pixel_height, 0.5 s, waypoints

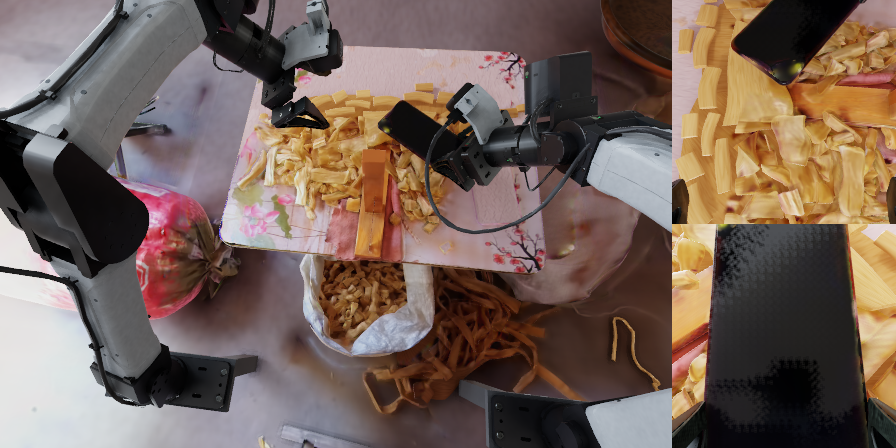R 171 518 307, -49 77 41, 66 2 75, 76. L -45 439 367, 66 75 2, -3 5 -100, 97. Camera 611, -5 94 33, 100 5 0

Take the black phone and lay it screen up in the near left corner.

R425129121500451501459 L322095172500500500501
